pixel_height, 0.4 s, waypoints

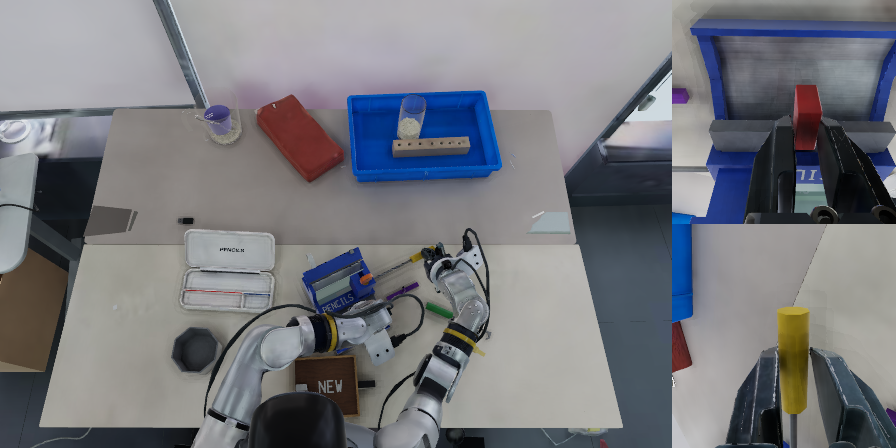R 201 992 380, -20 71 68, 32 70 -64, 16. L 43 985 228, -10 97 20, -89 0 -46, 12. Camera 1039, 0 91 42, 100 0 0

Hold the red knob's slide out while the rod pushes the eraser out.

R424256048500500500484 L357322054500500500488
